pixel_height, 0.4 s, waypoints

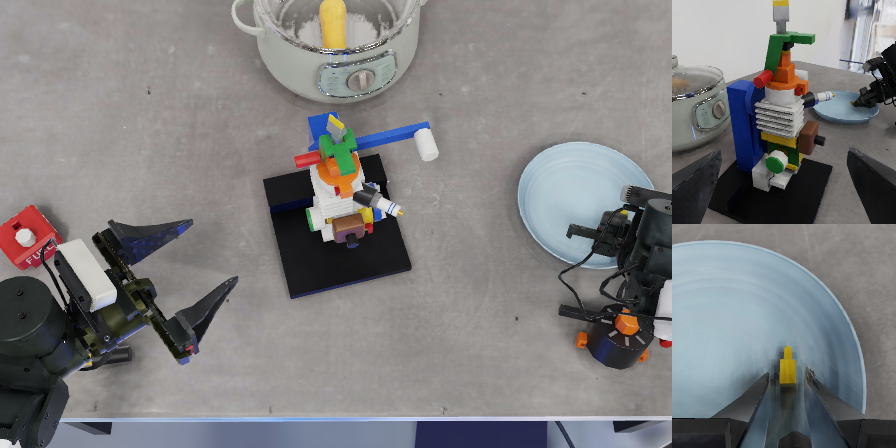R 399 859 385, 21 69 70, 96 -1 -27, 20. L -136 657 259, 78 13 62, 62 -1 -78, 80. Camera 878, 0 91 41, 100 0 0

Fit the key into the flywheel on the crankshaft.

R623224014500501501497 L205256221500500500501
